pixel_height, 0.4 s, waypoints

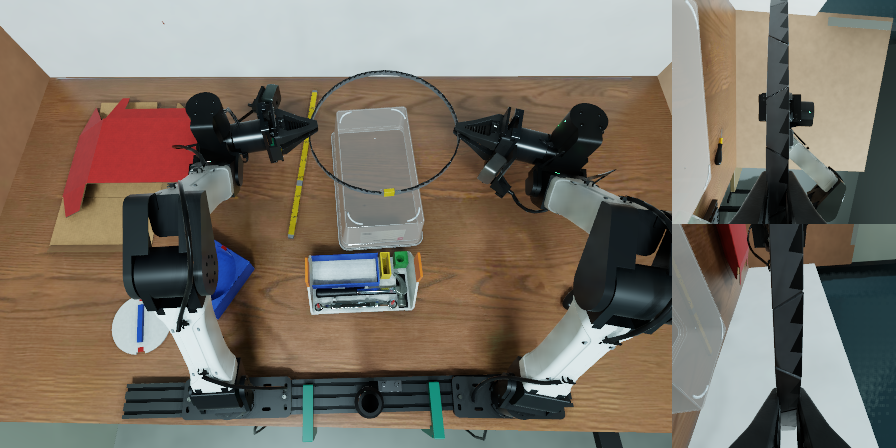R 216 597 420, -95 0 30, 2 -100 5, 9. L -56 606 435, 98 1 19, 0 -100 6, 9. Camera 820, -2 93 37, 100 2 0

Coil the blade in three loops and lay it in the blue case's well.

R465125241506500499491 L309122235505501500491
